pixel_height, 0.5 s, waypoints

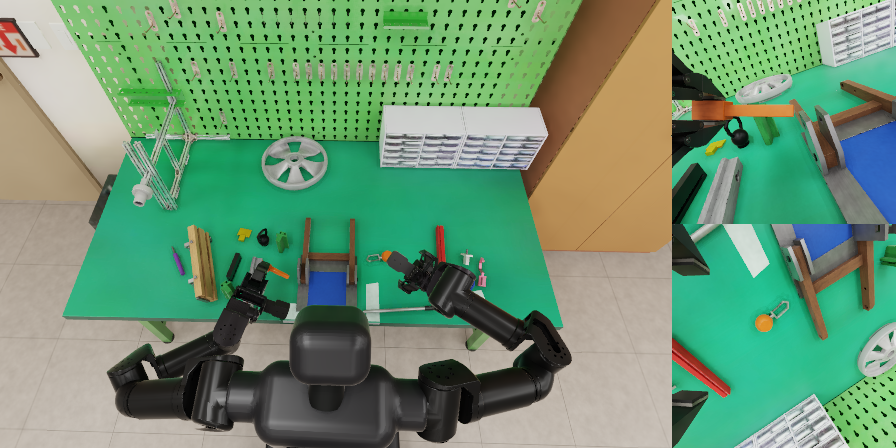R 243 1227 616, -12 74 66, 57 -49 66, 108. L -248 1256 630, 18 46 87, -36 86 -38, 20. Camera 1428, 0 84 54, 100 0 0

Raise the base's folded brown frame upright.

R399264180513462484459 L267267109532481477488
